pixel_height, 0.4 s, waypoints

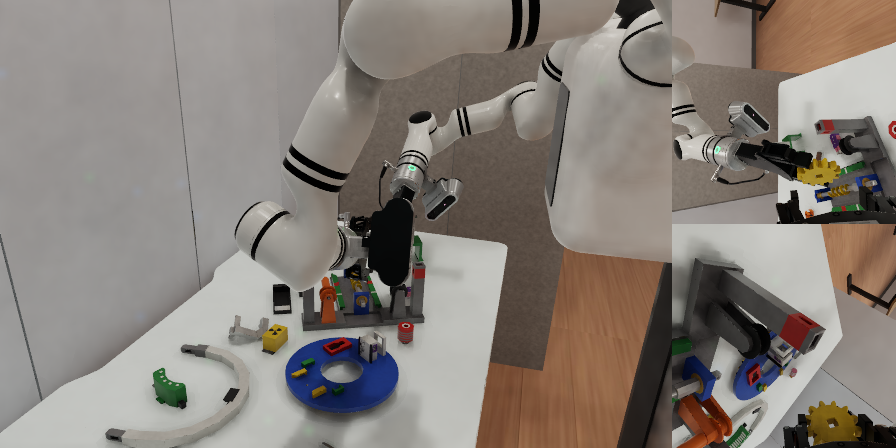R 82 355 799, -32 40 -86, 44 -74 -51, 52. L 49 331 736, 31 41 86, -9 91 -40, 61. Camera 515, 0 37 93, 100 0 0

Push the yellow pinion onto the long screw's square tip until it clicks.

R385247160500500500459 L377251157498500501501
